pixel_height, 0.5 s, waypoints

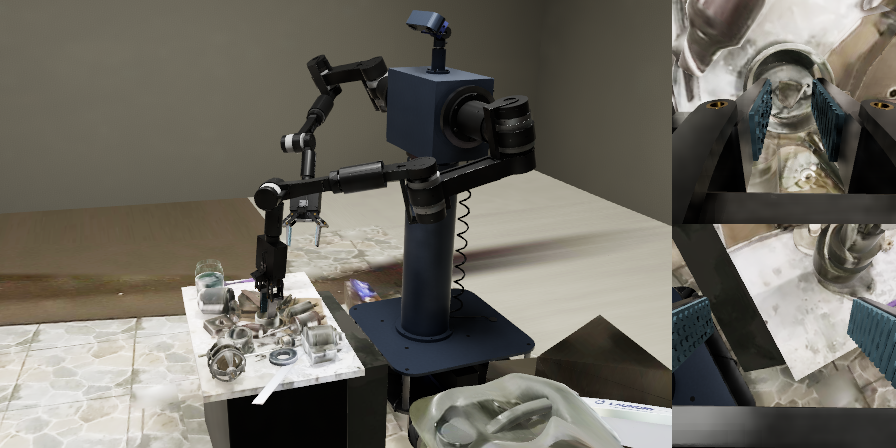R -105 783 1943, -6 82 -56, -98 7 21, 83. L -186 846 1633, -10 100 0, -57 -6 82, 28. Camera 894, 0 34 94, 100 0 0

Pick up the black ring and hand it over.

R302242126500500500501 L267304068500499500499
